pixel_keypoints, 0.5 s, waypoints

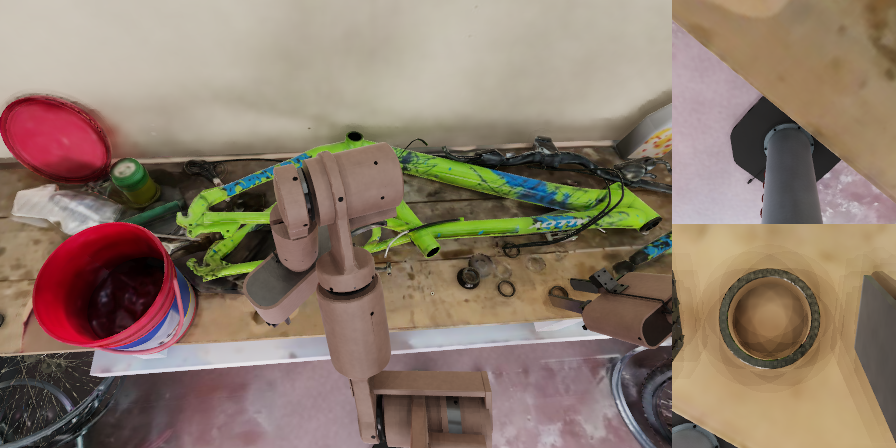R 457 136 737, -29 2 96, 84 -47 27, 54. L -52 120 614, -4 44 90, 70 -63 34, 81. Camera 734, 3 -46 -89

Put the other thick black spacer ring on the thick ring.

R787620512711618509738586511 L465574500489579499446640501
